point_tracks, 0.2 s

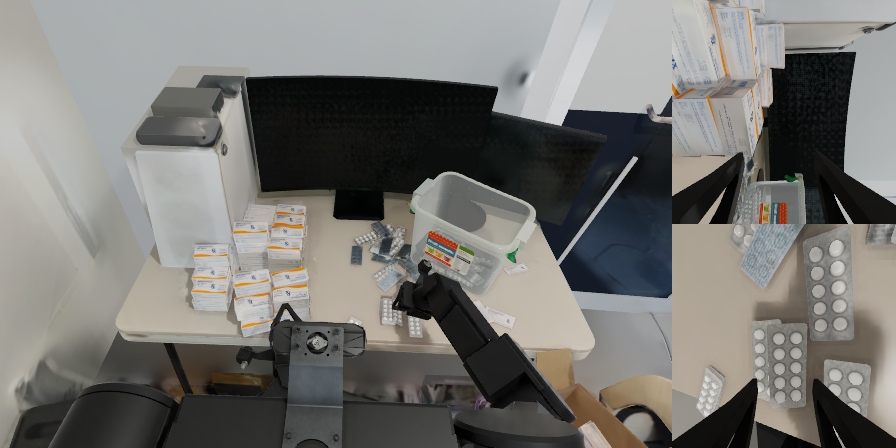R 174 222 1089, -42 43 80, 89 38 26, 43. L -111 205 924, -15 -65 74, 3 -76 -65, 56. Camera 945, 1 -73 -69
0: (429.5, 295.0, 0.993)
1: (392.0, 304.6, 1.081)
2: (412.3, 312.5, 1.097)
10: (290.1, 364.9, 0.835)
11: (285.4, 305.5, 0.899)
12: (287.1, 326.3, 0.949)

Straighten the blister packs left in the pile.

0: (428.4, 295.1, 0.992)
1: (390.4, 304.5, 1.079)
2: (410.9, 312.5, 1.096)
10: (290.2, 364.9, 0.835)
11: (285.4, 305.4, 0.899)
12: (287.1, 326.4, 0.949)
